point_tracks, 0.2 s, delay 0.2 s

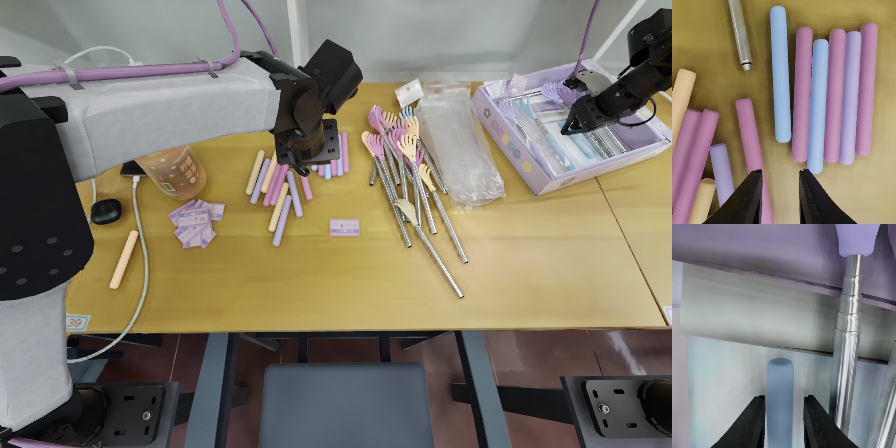R 526 -213 684, -9 24 97, 94 -30 16, 19. L -47 -130 576, 0 2 100, 99 -10 1, 18. Camera 530, 1 -45 -89
0: (625.4, 93.9, 0.568)
1: (564.3, 131.0, 0.681)
2: (578.6, 126.6, 0.687)
10: (304.6, 135.1, 0.456)
11: (321.1, 153.8, 0.576)
12: (300.8, 155.9, 0.576)

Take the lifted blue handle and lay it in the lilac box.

0: (645.0, 80.4, 0.532)
1: (577.2, 119.1, 0.647)
2: (592.5, 114.3, 0.652)
10: (308.8, 145.3, 0.482)
11: (317.7, 163.8, 0.602)
12: (306.7, 164.7, 0.601)
